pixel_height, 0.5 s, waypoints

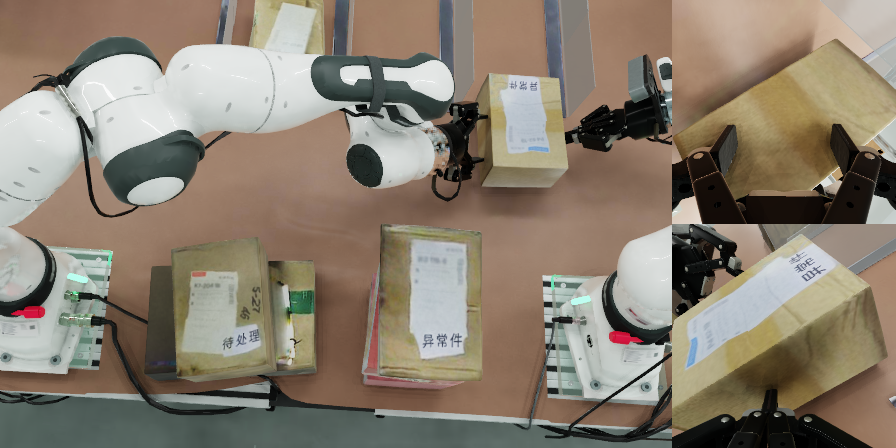R 451 1073 530, -81 59 -2, 32 46 83, 0. L 289 1072 531, 69 60 41, 2 -58 81, 80. Camera 1160, 1 95 31, 100 -1 0

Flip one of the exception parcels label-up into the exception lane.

R545141067497495507501 L495133089502504495499
